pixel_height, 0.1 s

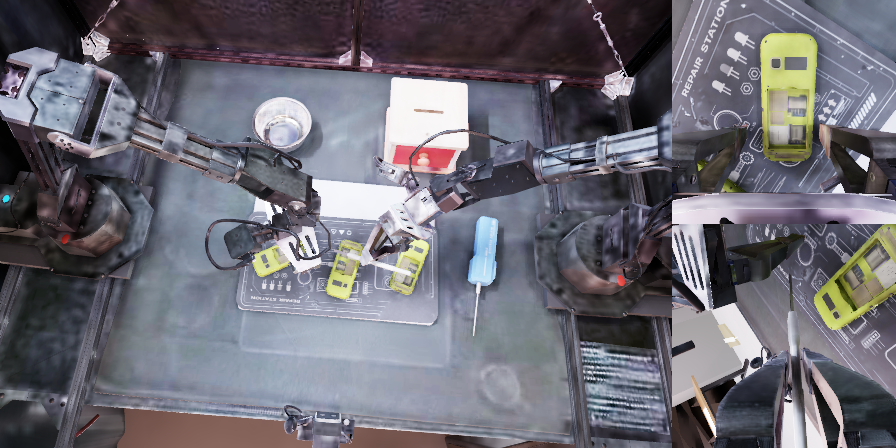R 66 757 238, -73 58 -36, 53 81 25, 7. L -64 838 280, -12 99 -6, -44 1 90, 63. Camera 865, 2 93 37, 100 -2 0

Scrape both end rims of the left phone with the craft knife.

R367258108500500500493 L291249025500500502501
